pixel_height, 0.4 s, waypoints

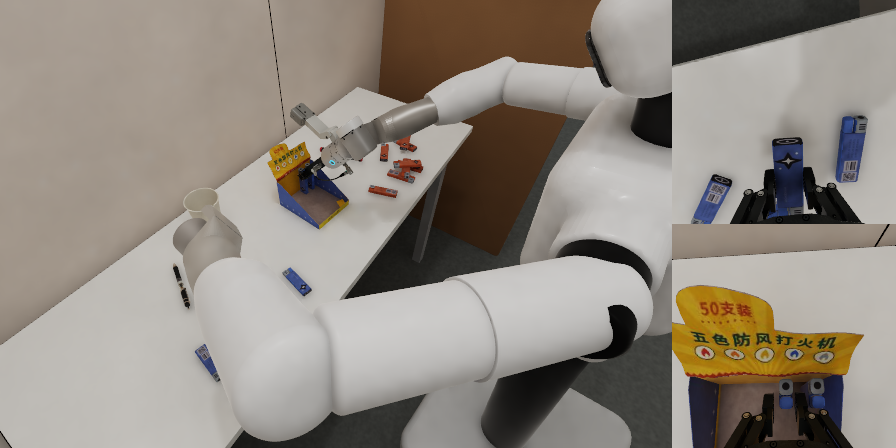R -93 671 801, -51 74 43, 64 -1 77, 19. L -203 693 348, -2 100 2, -70 0 -71, 25. Camera 750, -1 74 67, 100 1 0

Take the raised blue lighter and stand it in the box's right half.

R310155161480471501511 L282263111541518522475
